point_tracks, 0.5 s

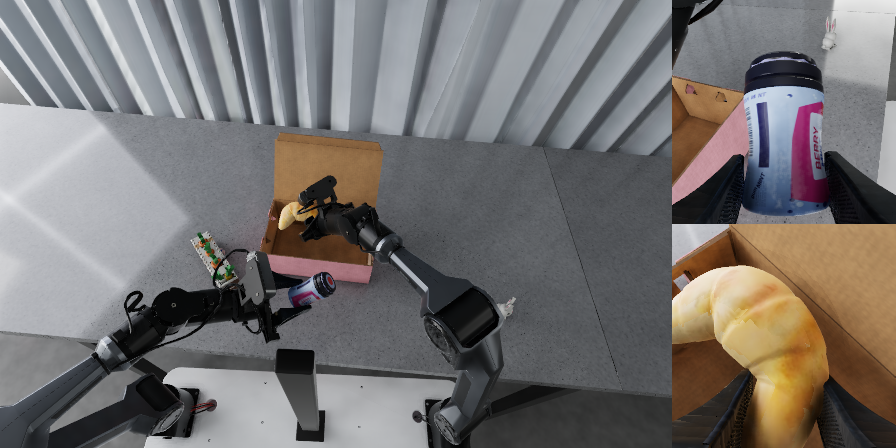R -51 -8 894, -44 -2 90, 78 -51 37, 36. L -70 136 693, 83 -3 55, 31 84 -43, 47. Camera 834, 3 -56 -83
0: (337.1, 221.3, 0.786)
1: (305.9, 226.4, 0.883)
2: (324.1, 214.8, 0.904)
10: (236.3, 305.6, 0.627)
11: (303.8, 312.9, 0.679)
12: (294.2, 280.0, 0.708)

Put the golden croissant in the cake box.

0: (336.0, 235.8, 0.842)
1: (307.8, 238.7, 0.941)
2: (323.3, 228.6, 0.959)
10: (244.2, 305.2, 0.646)
11: (308.4, 315.4, 0.696)
12: (300.2, 286.5, 0.729)
